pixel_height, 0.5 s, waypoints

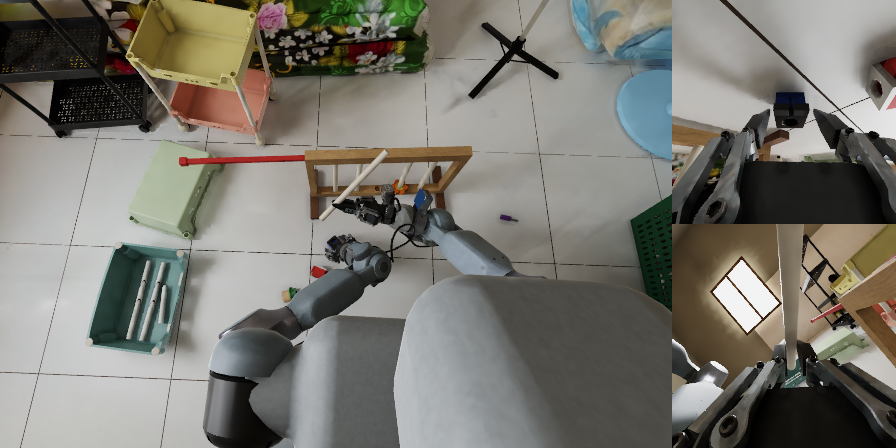R 2 893 311, -96 -27 12, -7 61 79, 15. L -6 1178 271, -35 85 40, -75 0 -66, 60. Camera 1201, 0 96 28, 100 0 0

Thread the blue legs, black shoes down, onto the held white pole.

R336204308500500500485 L333243017500500500447
